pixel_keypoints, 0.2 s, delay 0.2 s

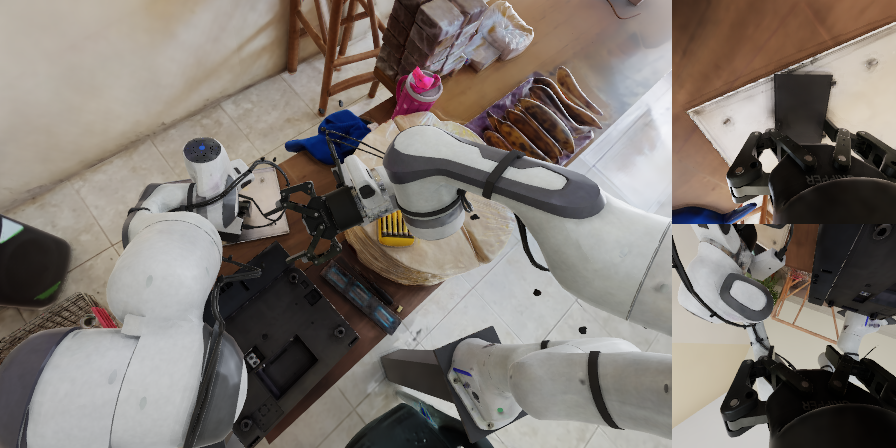R -111 27 600, -91 40 8, 40 90 16, 88. L -311 -26 939, -15 35 93, -98 -17 -10, 77. Camera 914, 15 -34 -93

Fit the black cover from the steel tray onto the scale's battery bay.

R499483500427482500453561500 L379446436379474446400479440
